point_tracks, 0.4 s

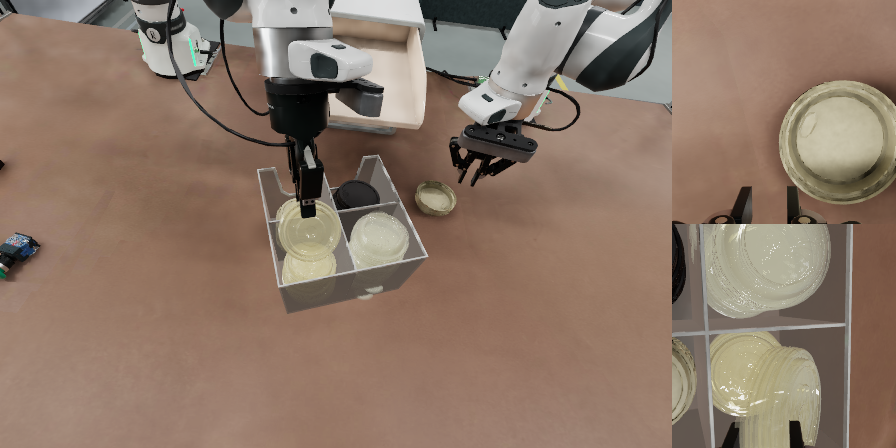R -45 -29 477, 1 84 54, 28 52 -81, 31. L 292 -101 713, -6 61 79, -95 -29 15, 24. Camera 567, 9 -58 -81
0: (299.9, 122.7, 0.412)
1: (302.4, 196.9, 0.497)
2: (309.5, 212.9, 0.456)
10: (491.6, 133.2, 0.619)
11: (457.9, 175.8, 0.716)
12: (478.0, 181.1, 0.710)

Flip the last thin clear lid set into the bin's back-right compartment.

0: (302.4, 152.0, 0.439)
1: (307.0, 222.1, 0.513)
2: (309.6, 228.8, 0.497)
10: (477.7, 163.1, 0.642)
11: (445.1, 198.6, 0.742)
12: (463.9, 204.5, 0.736)
